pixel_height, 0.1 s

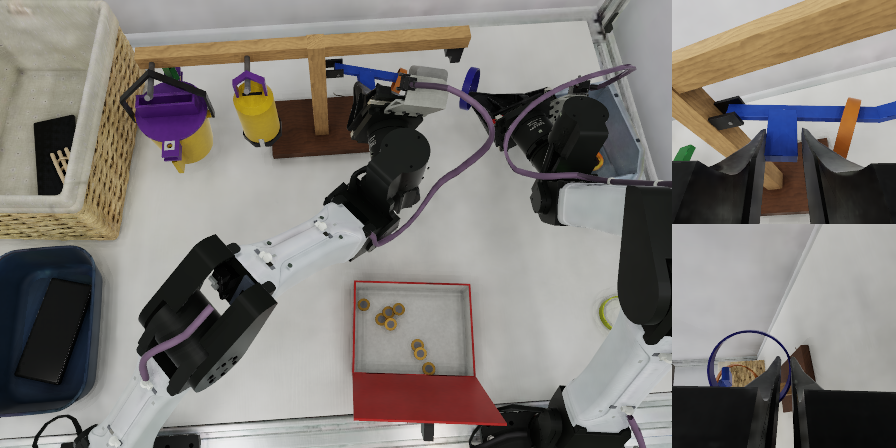R 226 707 460, -32 26 91, 32 93 -15, 5. L 44 631 432, -9 -1 100, 94 34 9, 25. Camera 811, -1 94 33, 100 1 0

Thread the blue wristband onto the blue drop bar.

R476099106500498501495 L370089180500500500475
